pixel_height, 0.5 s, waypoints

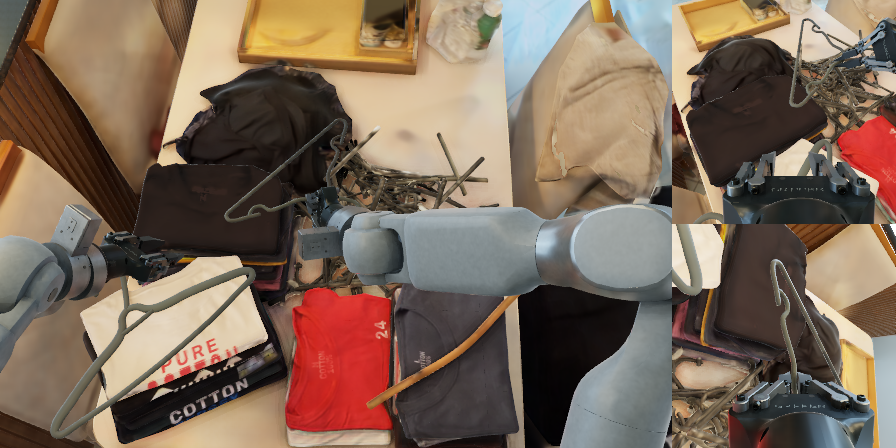R -49 990 557, -36 67 65, -3 -71 71, 9. L -265 931 432, 38 78 50, 82 -3 -58, 40. Camera 1227, 0 89 46, 100 0 0

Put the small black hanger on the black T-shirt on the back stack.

R278218254504485496491 L199214309497501500499
